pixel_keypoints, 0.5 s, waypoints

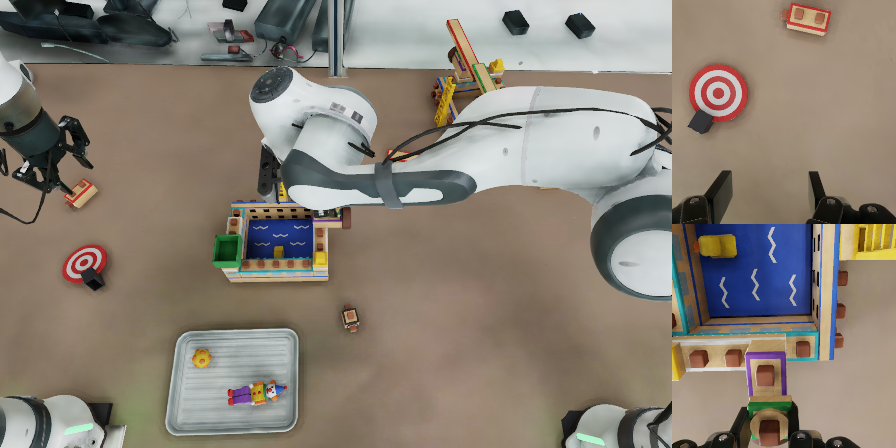R -9 -37 874, 23 44 87, -2 -89 45, 30. L -494 -89 786, 0 46 89, 35 -83 43, 58. Camera 904, 1 -45 -89

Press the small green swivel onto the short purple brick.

R482430497497482505497470489 L202369500254409498231452501
